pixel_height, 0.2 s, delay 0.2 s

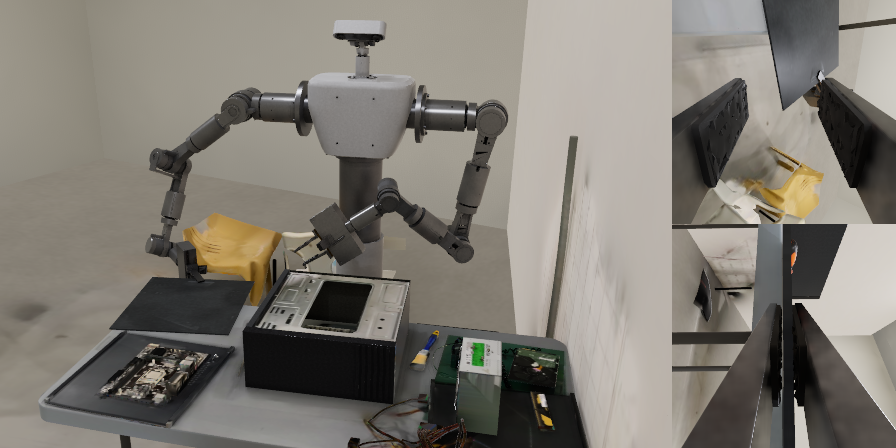R -444 939 2022, 49 0 -87, 0 -100 -1, 4. L -99 784 1874, -79 58 17, -55 -81 20, 39. Camera 943, 0 34 94, 100 0 0

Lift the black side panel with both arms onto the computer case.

R218281002501511500496 L289270079522507546501
